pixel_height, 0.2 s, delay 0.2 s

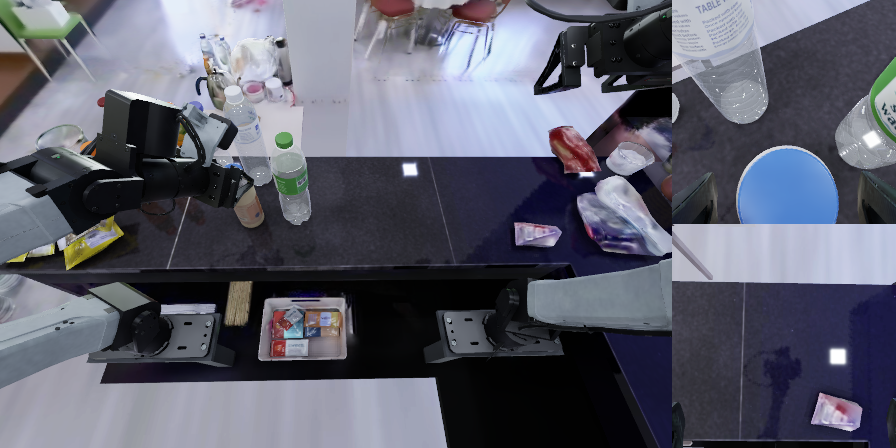R 343 232 370, -2 87 49, 100 -1 5, 98. L -184 399 340, 32 69 65, 90 0 -44, 69. Camera 554, 2 86 51, 100 -2 0

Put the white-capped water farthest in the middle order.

R577084322 L214172189502499499501
